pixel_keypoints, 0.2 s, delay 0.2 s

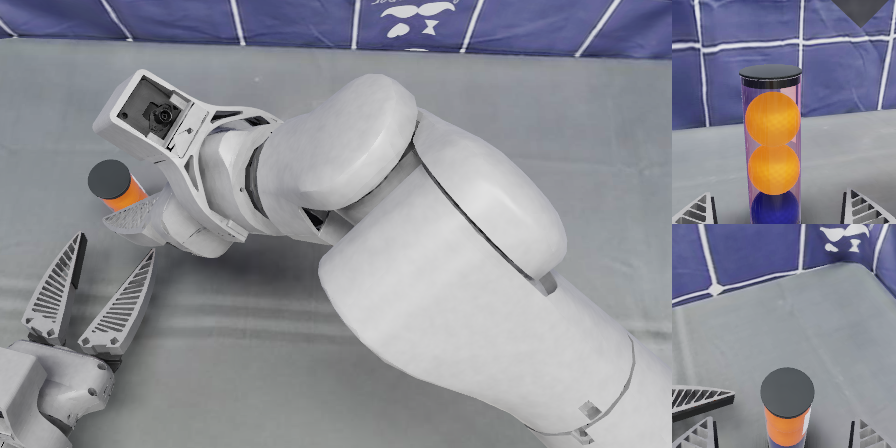R -177 -36 571, -61 -3 80, 42 -86 28, 73. L -237 33 669, 22 -81 55, 97 22 -7, 71. Camera 710, 0 -32 -95

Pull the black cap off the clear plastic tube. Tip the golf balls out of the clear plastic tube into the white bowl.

R330430578263484571302389560 L254616554334487549266465548
